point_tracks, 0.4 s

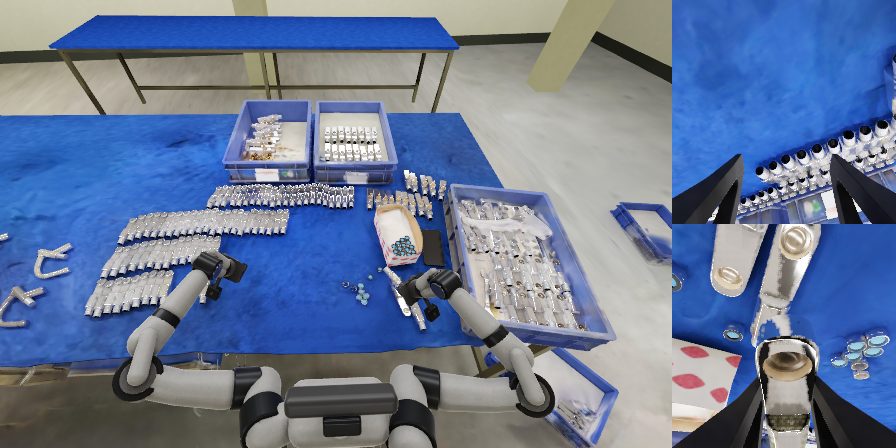R 235 230 988, -22 27 94, -81 48 -33, 28. L -360 159 1023, -3 17 98, -90 -43 5, 54. Camera 1013, 2 -63 -77
0: (420.9, 288.4, 0.876)
1: (408.7, 286.5, 0.996)
2: (398.4, 294.2, 0.980)
10: (223.9, 267.5, 0.905)
11: (226.9, 263.7, 1.025)
12: (245.0, 272.7, 1.022)

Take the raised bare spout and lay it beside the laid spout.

0: (406.6, 279.5, 0.884)
1: (391.3, 278.7, 1.000)
2: (387.6, 282.6, 0.993)
10: (236.7, 262.6, 0.903)
11: (239.7, 256.6, 1.025)
12: (256.1, 269.1, 1.019)
